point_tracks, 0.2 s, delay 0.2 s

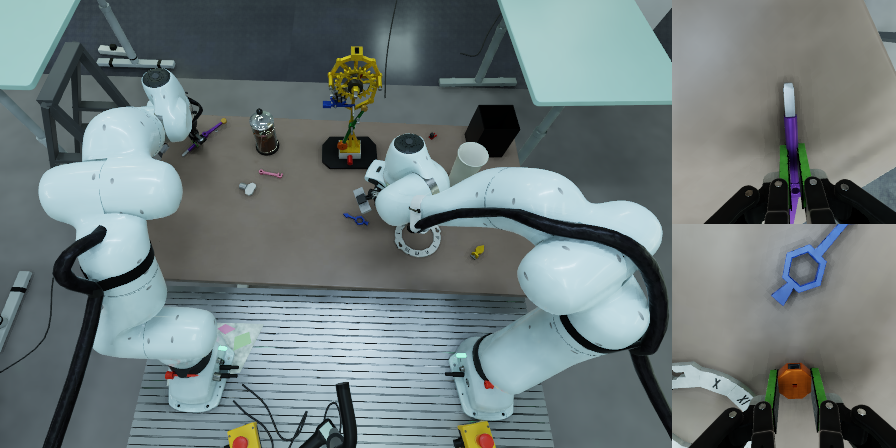R 165 -36 1178, -1 44 90, -35 -84 41, 32. L -470 -280 1281, -5 26 97, -76 -64 13, 10. Camera 1050, 1 -44 -90
0: (395.3, 192.3, 1.071)
1: (392.8, 219.3, 1.168)
2: (386.0, 205.5, 1.189)
10: (184.8, 122.6, 1.165)
11: (193.5, 138.2, 1.283)
12: (199.9, 143.6, 1.279)

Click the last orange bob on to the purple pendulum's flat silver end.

0: (395.5, 191.1, 1.067)
1: (390.9, 214.0, 1.170)
2: (388.2, 208.7, 1.178)
10: (184.1, 121.2, 1.160)
11: (194.1, 138.0, 1.277)
12: (198.3, 141.7, 1.274)
